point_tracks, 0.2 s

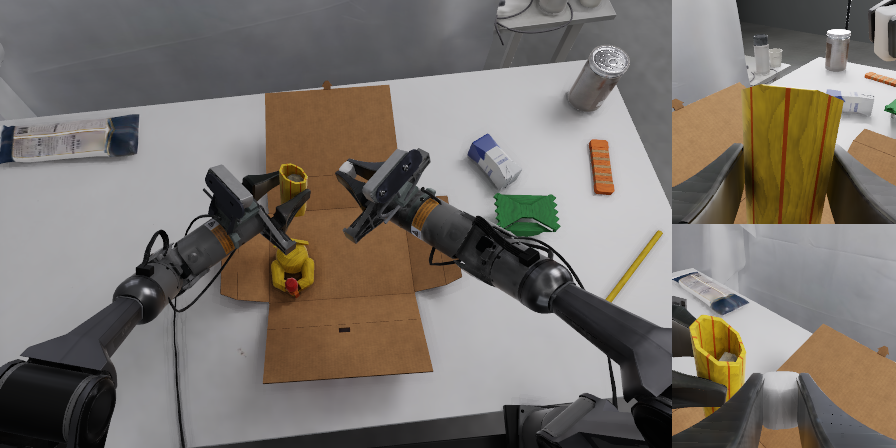R 20 -74 725, -70 -47 54, 66 -71 24, 17. L -69 -57 782, 72 -55 42, 68 68 -27, 41. Camera 875, -3 -43 -90
0: (415.8, 210.2, 0.660)
1: (341.6, 181.2, 0.720)
2: (358.5, 163.4, 0.729)
10: (228.9, 230.5, 0.732)
11: (304.8, 200.5, 0.774)
12: (279.0, 174.3, 0.790)

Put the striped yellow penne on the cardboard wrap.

0: (400.1, 197.1, 0.649)
1: (319.9, 167.9, 0.694)
2: (335.7, 149.3, 0.704)
10: (236.0, 226.3, 0.731)
11: (306.2, 189.4, 0.769)
12: (298.3, 180.5, 0.776)
